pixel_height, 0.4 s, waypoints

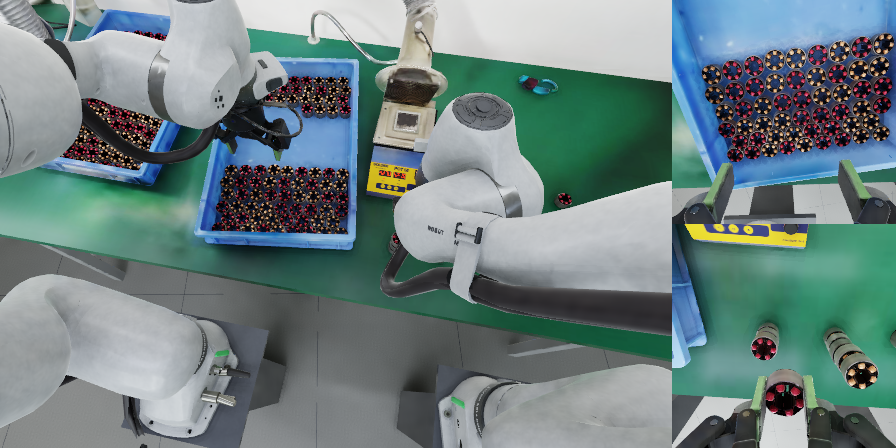R 169 678 297, 0 100 1, 100 0 -9, 34. L -166 626 435, 0 100 0, 98 0 -18, 91. Camera 831, 0 91 40, 100 0 0

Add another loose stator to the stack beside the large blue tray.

R408228139498509500466 L257154204500500500499
